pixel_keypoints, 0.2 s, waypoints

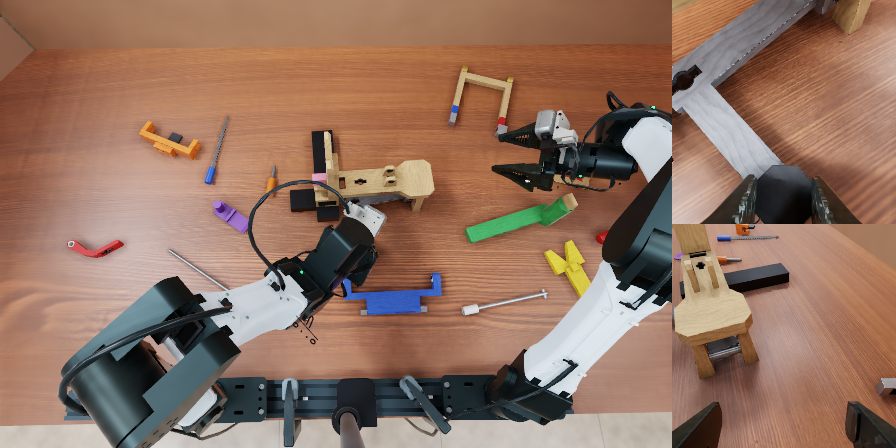R 297 -126 741, -89 -16 44, 31 -91 29, 63. L 49 32 780, 41 -28 87, 83 51 -23, 27. Camera 787, 0 -31 -95

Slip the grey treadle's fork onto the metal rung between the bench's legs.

R741404500660427499669364501 L492550504529528503514511500
